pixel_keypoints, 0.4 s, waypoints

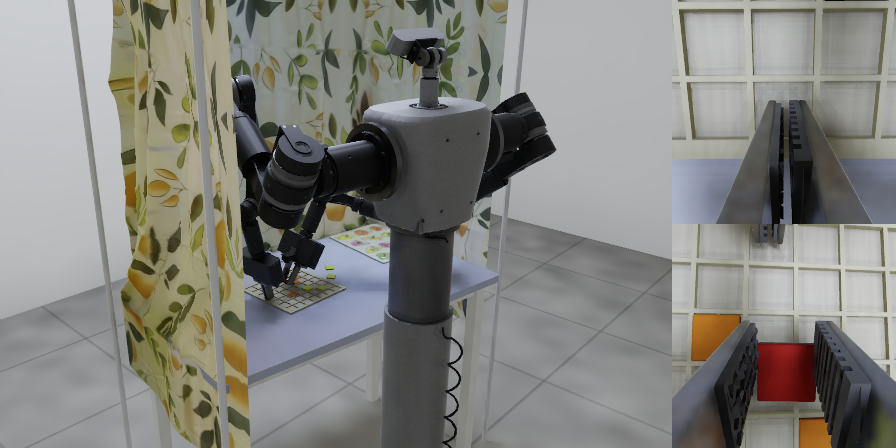R -147 166 1976, -39 92 3, -72 -32 62, 25. L -197 208 1924, 17 85 50, 72 24 -65, 3. Camera 875, 0 -94 -34

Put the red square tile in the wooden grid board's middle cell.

R469531502458589503450583501 L424555500435606501432604498
